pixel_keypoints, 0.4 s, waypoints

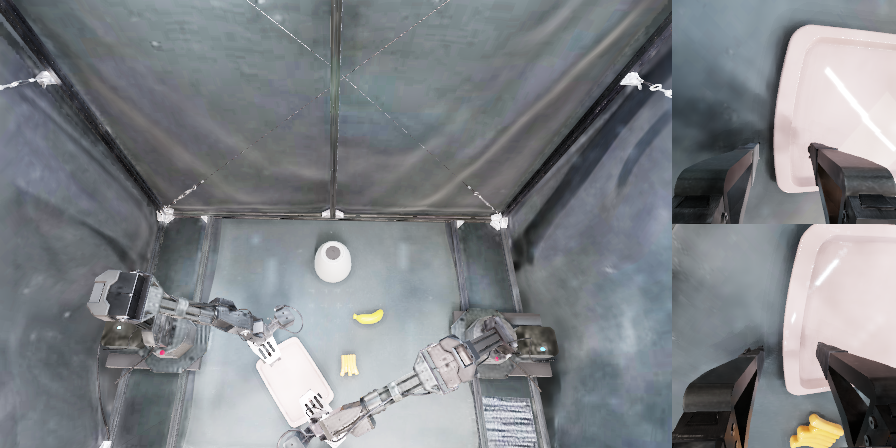R -45 525 1112, -15 28 95, -61 -78 13, 40. L -203 389 1176, 12 59 80, 63 57 -52, 41. Camera 1250, 2 -45 -89

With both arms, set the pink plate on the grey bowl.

R490788505487780507482771503 L423672504436697512432690494
